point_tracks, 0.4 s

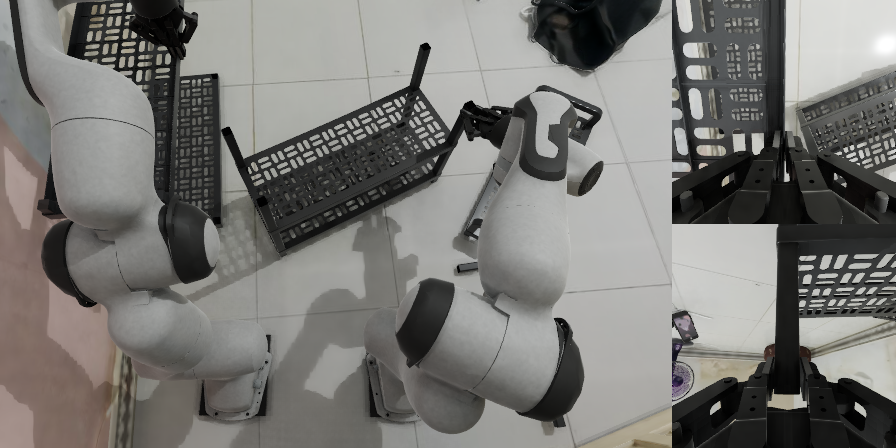R 317 -260 974, -41 -55 73, -89 43 -17, 22. L -317 -347 829, 0 36 93, 100 -7 3, 4. Camera 1190, 1 -35 -94
0: (507.9, 133.0, 0.886)
1: (478.9, 109.6, 0.977)
2: (464.1, 116.4, 0.970)
10: (152.5, -2.6, 0.717)
11: (183.0, 49.3, 0.830)
12: (171.0, 50.0, 0.829)

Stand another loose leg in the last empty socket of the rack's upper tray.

0: (507.9, 133.0, 0.886)
1: (484.6, 106.9, 0.980)
2: (458.0, 119.1, 0.967)
10: (152.5, -2.7, 0.717)
11: (182.1, 49.3, 0.830)
12: (172.0, 49.9, 0.829)
